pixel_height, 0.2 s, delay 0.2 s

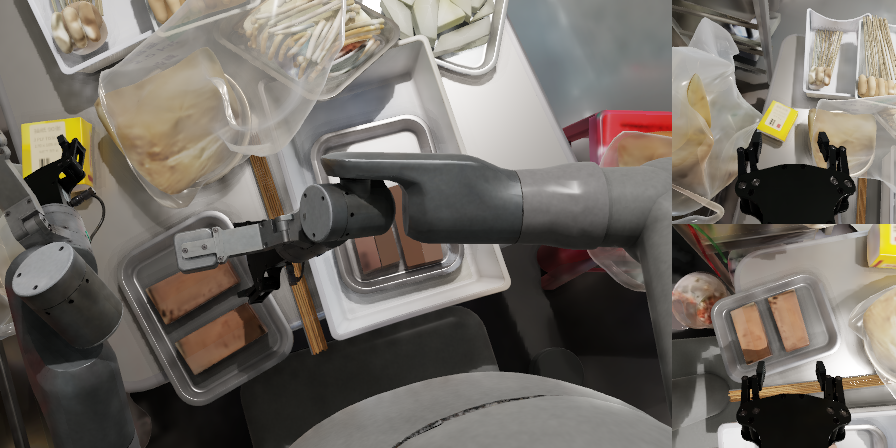R -120 950 113, -53 84 -12, -21 0 98, 64. L -338 807 210, -42 64 64, 83 0 56, 69. Camera 1088, 0 98 17, 100 0 0

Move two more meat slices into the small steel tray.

done
